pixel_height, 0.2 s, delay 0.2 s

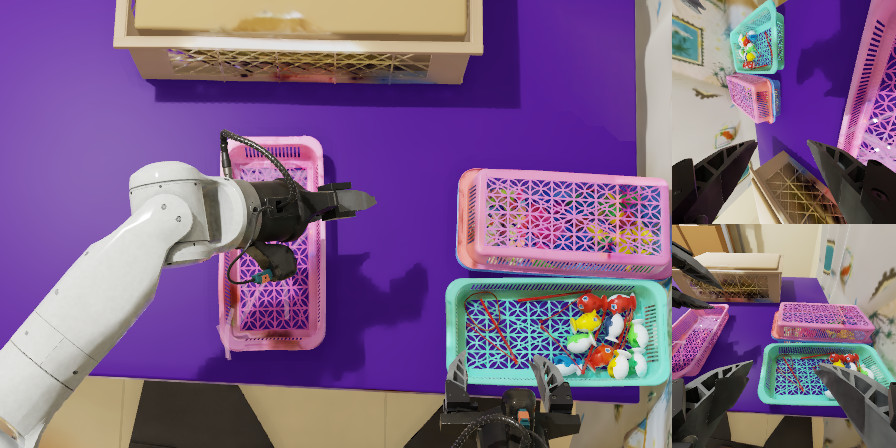R 188 1201 95, 1 59 80, 100 1 -2, 79. L 15 1211 288, 73 65 20, -66 75 2, 62. Camera 1343, 0 98 21, 100 0 0

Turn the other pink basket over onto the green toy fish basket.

L304212126494503524494
